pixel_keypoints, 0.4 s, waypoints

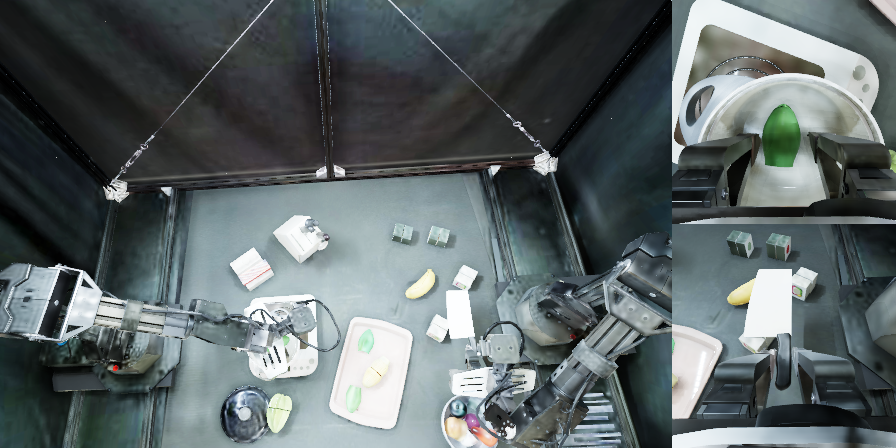R 285 258 860, -2 -36 93, 100 -4 1, 14. L -133 268 937, 17 33 93, 41 84 -37, 42. Camera 1009, -2 -42 -91

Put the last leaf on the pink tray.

R659750500632687500642686500 L423672500445694502437662498
